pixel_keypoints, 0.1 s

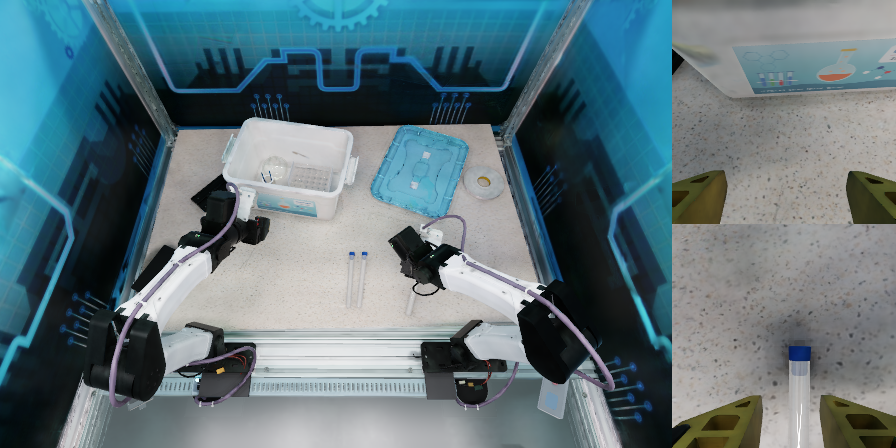R 221 109 979, 16 4 99, 96 25 -16, 26. L -221 -9 960, 17 -24 96, 97 20 -12, 58. Camera 959, 0 -50 -87

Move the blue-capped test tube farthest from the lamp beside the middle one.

R574557444562549451577556453 L396512500429499501403490500
